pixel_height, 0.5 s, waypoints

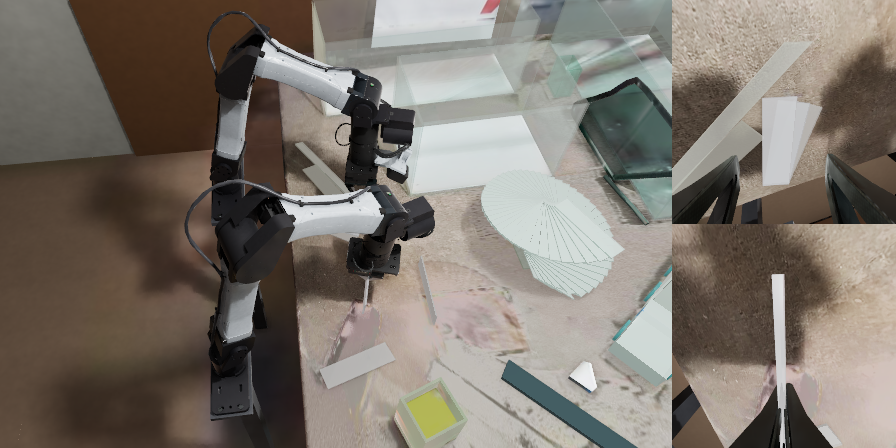R 66 1000 584, -8 99 9, 99 9 -12, 3. L 56 971 787, -1 98 -17, -11 -17 -98, 60. Camera 1082, 0 81 58, 100 0 0

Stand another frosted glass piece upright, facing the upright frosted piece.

R370285064489473489497 L358184109517509498499
